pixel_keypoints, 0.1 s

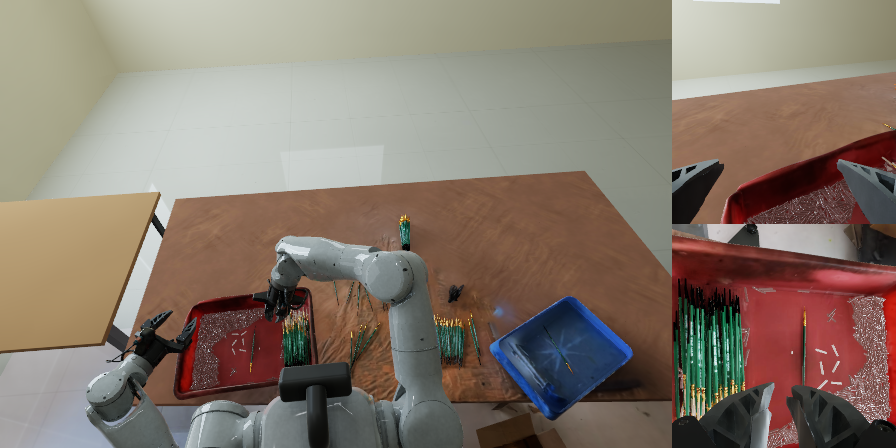R -189 286 1039, -28 81 52, -95 -16 -27, 15. L -458 277 1009, 29 -52 80, 96 21 -21, 79. Camera 1152, -3 -65 -76

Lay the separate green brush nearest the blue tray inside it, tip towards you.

R447594494446637496432635493
